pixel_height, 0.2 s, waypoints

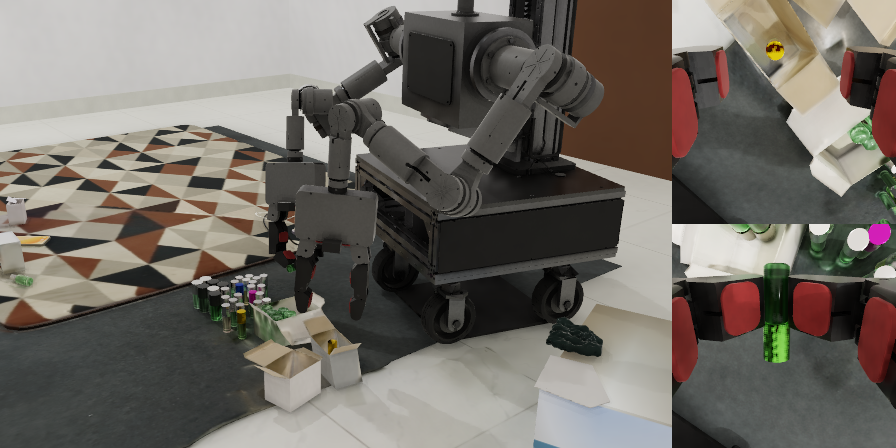R -111 804 1847, -1 96 -28, -77 17 61, 2. L -12 782 1576, -6 100 2, -97 -6 22, 106. Camera 947, 0 34 94, 100 0 0

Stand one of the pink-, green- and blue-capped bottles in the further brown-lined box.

R296270147493515492498 L331309164499500500500
